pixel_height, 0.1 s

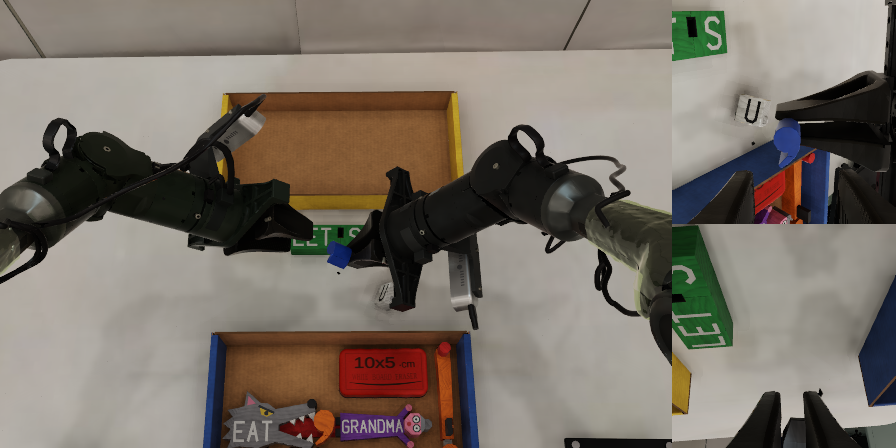R 11 752 284, -65 76 -3, -1 -4 -100, 9. L -64 691 289, 75 66 0, 66 -75 0, 37. Camera 857, -2 92 40, 100 2 0

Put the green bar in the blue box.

R356251114503500501491 L292233165499500499499
